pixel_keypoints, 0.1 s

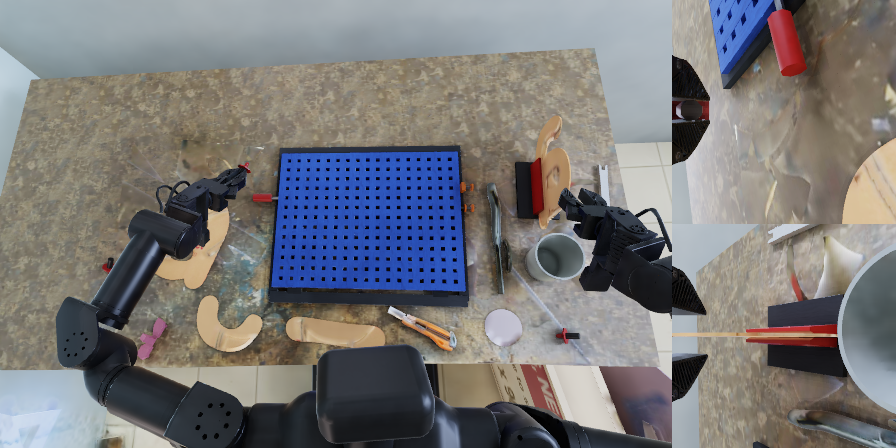R 546 -67 922, 12 -48 87, -99 -4 12, 30. L -272 -140 1143, 35 -48 80, -91 -37 18, 15. Camera 1127, -9 -28 -95

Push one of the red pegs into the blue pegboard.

R759494500746457501727456500 L388464494410434493415435492
